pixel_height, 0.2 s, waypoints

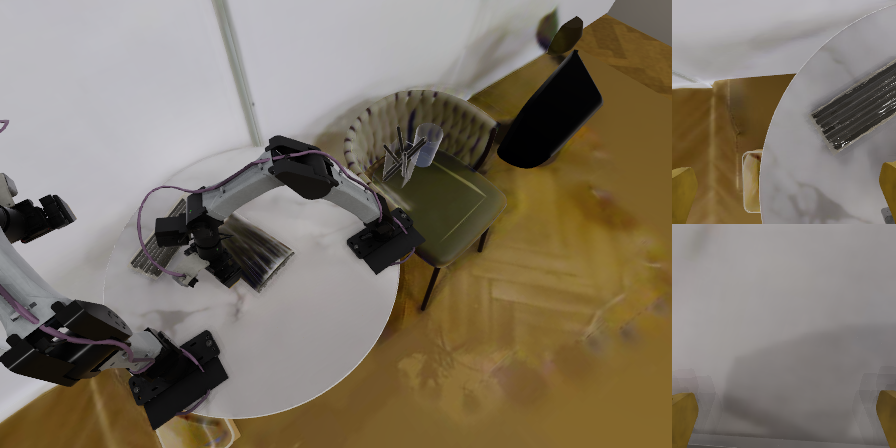R -319 855 356, -13 97 -22, -81 2 58, 92. L -573 577 323, -27 89 36, 81 1 59, 94. Camera 877, 0 86 51, 100 0 0

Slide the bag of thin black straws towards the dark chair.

R224266016502500501501 L035232301
